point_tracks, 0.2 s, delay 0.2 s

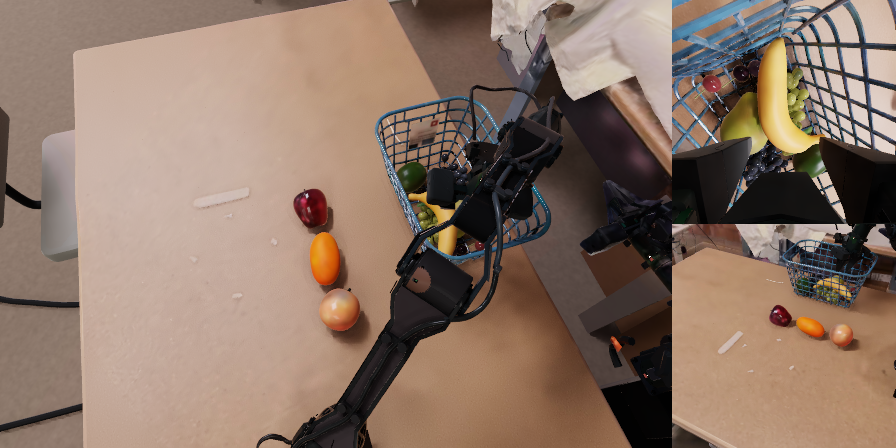R 232 -29 815, -19 28 94, -98 -16 -15, 59. Camera 842, 1 -47 -88
0: (494.1, 185.2, 0.702)
1: (479.4, 211.7, 0.821)
2: (440.2, 204.8, 0.809)

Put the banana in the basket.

0: (509.9, 168.9, 0.636)
1: (499.8, 198.5, 0.757)
2: (445.0, 189.3, 0.745)
